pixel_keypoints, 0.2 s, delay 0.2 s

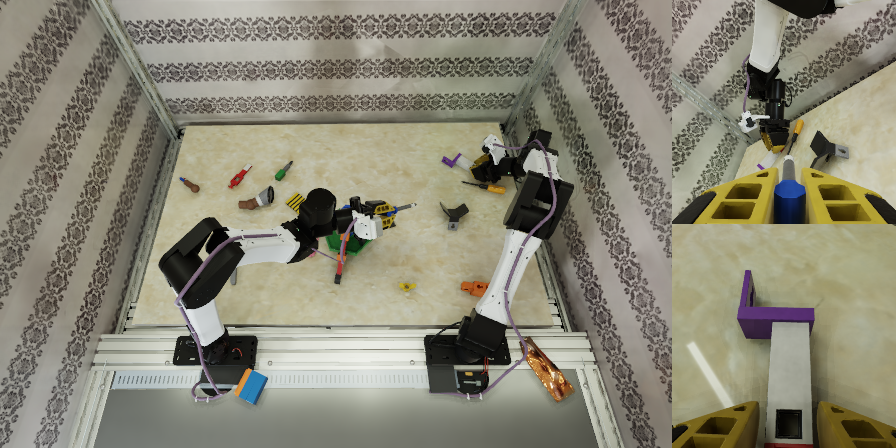R 441 -180 1164, -58 -14 80, 66 -66 36, 30. L 123 -26 870, 97 -17 16, 13 97 22, 12. Camera 966, -2 -49 -87

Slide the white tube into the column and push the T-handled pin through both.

R673418510634423510640412508 L503496500553490499551478502
